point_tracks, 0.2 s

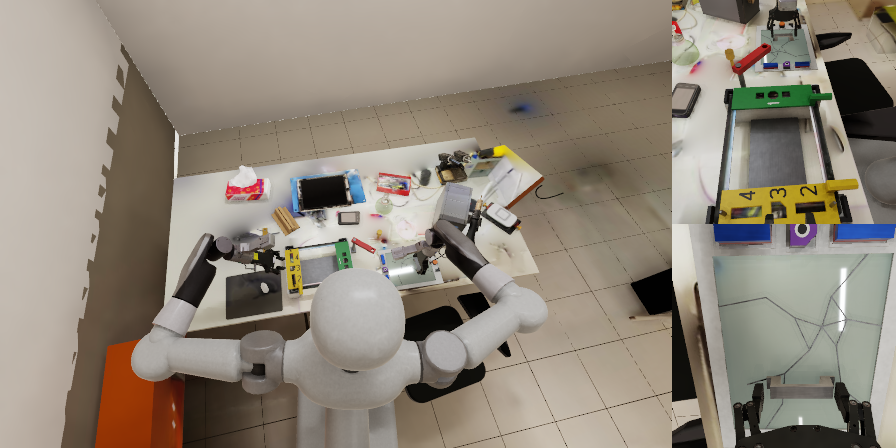R 345 165 1376, -8 48 87, -15 -87 47, 69. L -207 147 1233, 70 26 67, 12 88 -46, 30. Camera 1331, -1 -46 -89
0: (427.6, 251.7, 1.272)
1: (421.2, 273.4, 1.356)
2: (415.5, 253.8, 1.397)
10: (253.3, 257.1, 1.152)
11: (281.2, 269.6, 1.221)
12: (280.7, 257.1, 1.244)

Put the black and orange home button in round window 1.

0: (434.5, 249.4, 1.245)
1: (423.9, 269.9, 1.333)
2: (421.4, 251.0, 1.370)
10: (253.4, 257.2, 1.152)
11: (281.2, 269.6, 1.221)
12: (280.7, 257.1, 1.244)
